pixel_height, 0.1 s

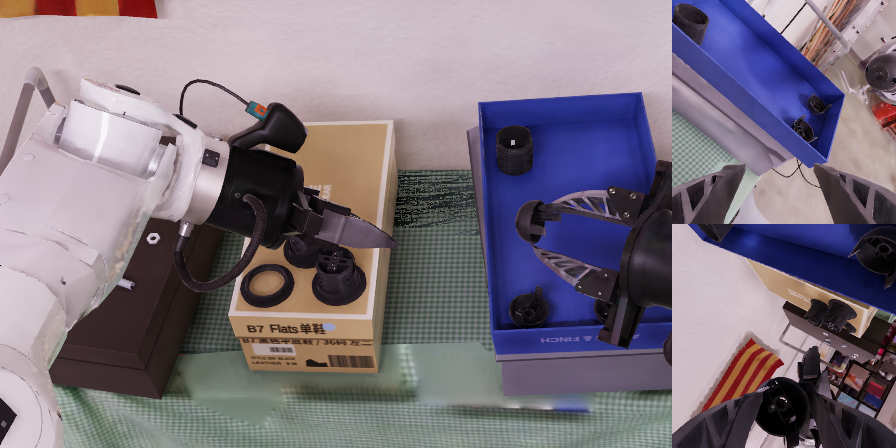R 76 691 533, -76 26 60, -41 52 -75, 35. L -68 740 569, 83 55 -3, 36 -58 -73, 52. Camera 957, -11 78 62, 99 14 0

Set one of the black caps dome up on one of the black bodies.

R535230270504502514489 L390240223491499484501
